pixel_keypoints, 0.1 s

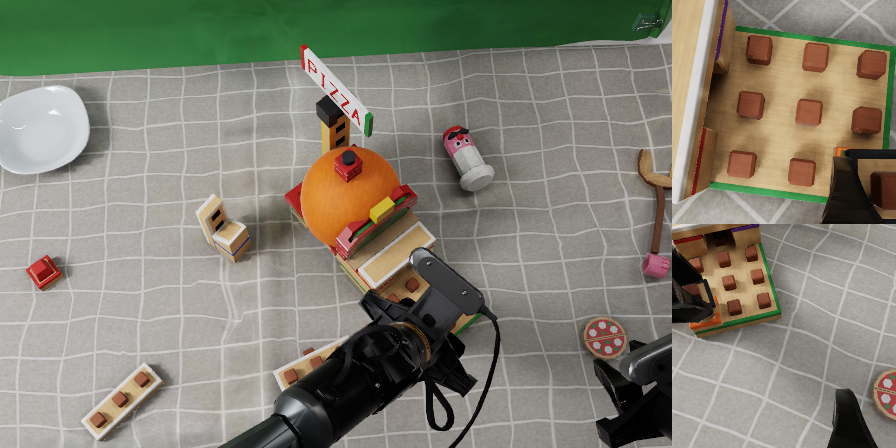R 279 136 766, -29 -31 90, 91 -39 16, 35. L 108 122 885, 34 0 94, 73 63 -26, 31. Camera 929, 0 -38 -92

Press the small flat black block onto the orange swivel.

R866804501764718501808687500 L566694522603689522579657518
